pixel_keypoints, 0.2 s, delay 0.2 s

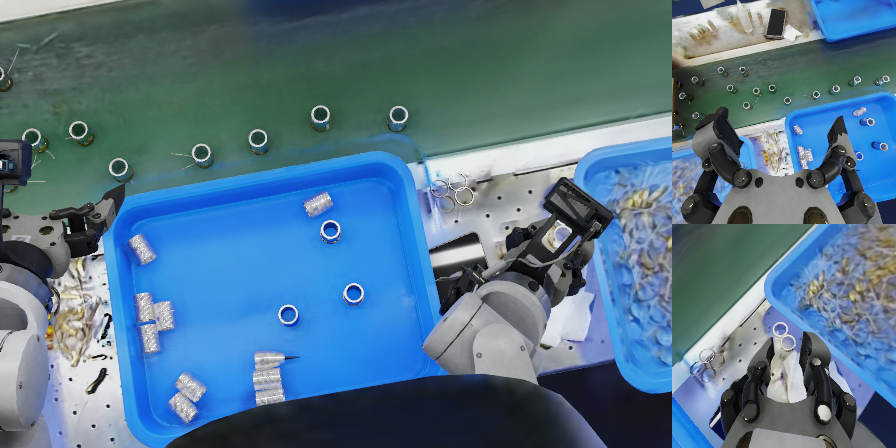R 272 13 1017, 52 -47 71, 77 62 -15, 36. L -280 -37 848, 1 -65 76, 100 2 1, 121. Camera 1039, 0 -23 -97

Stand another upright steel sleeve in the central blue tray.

R688596511706499510740538511
